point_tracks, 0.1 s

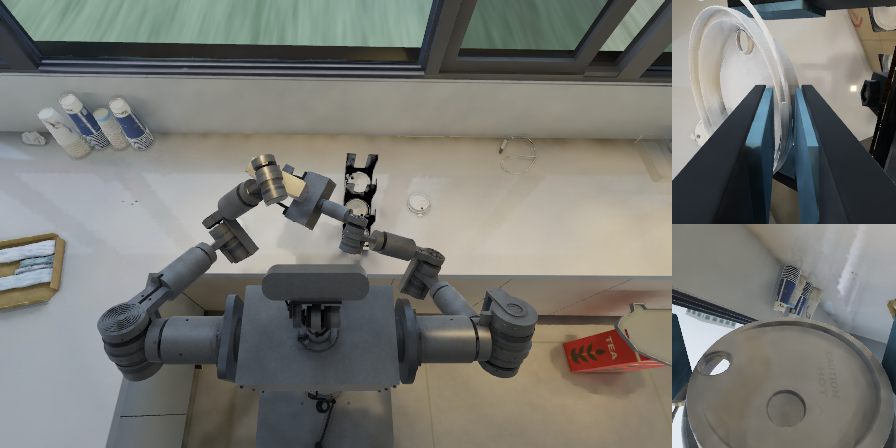R -155 -104 1091, -75 -33 56, -46 88 -9, 82. L -148 -104 1043, 2 9 100, 89 44 -6, 8. Camera 1248, 1 -46 -89
0: (313.6, 201.8, 1.024)
1: (293.2, 175.5, 1.096)
2: (277.4, 204.7, 1.087)
10: (277.7, 179.4, 0.924)
11: (289.5, 190.5, 1.043)
12: (281.0, 186.3, 1.044)

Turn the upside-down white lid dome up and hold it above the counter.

0: (313.5, 201.7, 1.023)
1: (292.2, 177.3, 1.095)
2: (278.4, 202.8, 1.087)
10: (277.8, 179.3, 0.924)
11: (288.4, 189.8, 1.043)
12: (282.3, 186.8, 1.044)
